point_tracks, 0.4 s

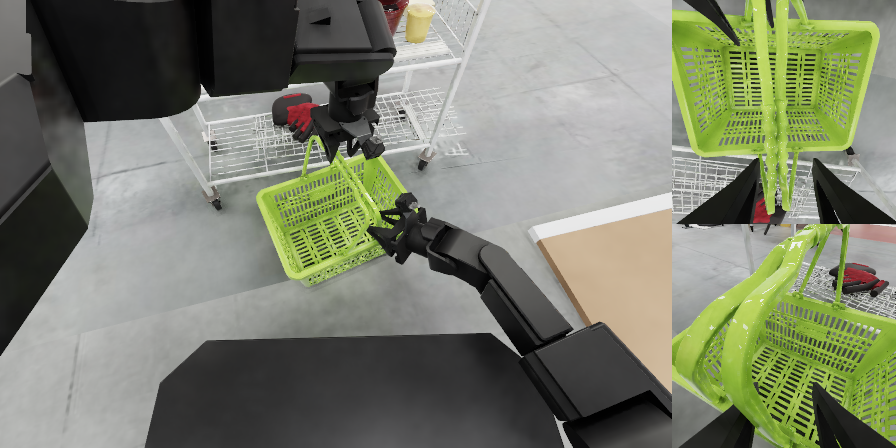R 83 -3 624, -73 -30 62, 62 -68 39, 41. L 8 -134 569, -8 56 82, -89 33 -31, 41. Base. Camera -100, -1 -50 -87
0: (428.3, 242.0, 0.550)
1: (367.2, 232.7, 0.612)
2: (383.7, 212.7, 0.636)
10: (347.4, 96.4, 0.470)
11: (325.9, 158.0, 0.560)
12: (354.1, 149.7, 0.579)
base: (0.000, 0.000, 0.000)

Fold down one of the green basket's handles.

0: (423.5, 239.2, 0.555)
1: (362.8, 229.8, 0.615)
2: (379.8, 212.2, 0.644)
10: (341.3, 99.1, 0.466)
11: (325.4, 159.6, 0.562)
12: (354.8, 149.2, 0.576)
base: (0.000, 0.000, 0.002)
